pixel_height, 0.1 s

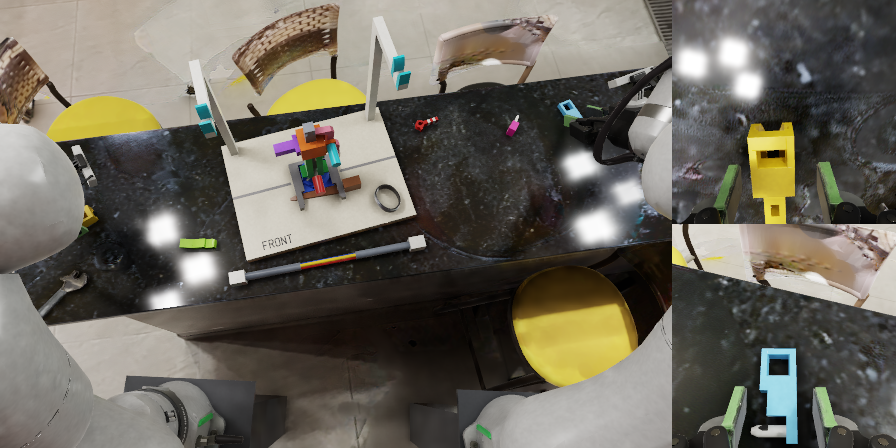R 514 895 548, -30 70 65, 91 1 41, 46. L -534 886 313, 4 100 0, 57 -2 -82, 52. Camera 917, -1 95 32, 100 1 0

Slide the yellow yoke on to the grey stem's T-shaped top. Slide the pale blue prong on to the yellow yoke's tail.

R580117019499501498499 L072220027500500504501
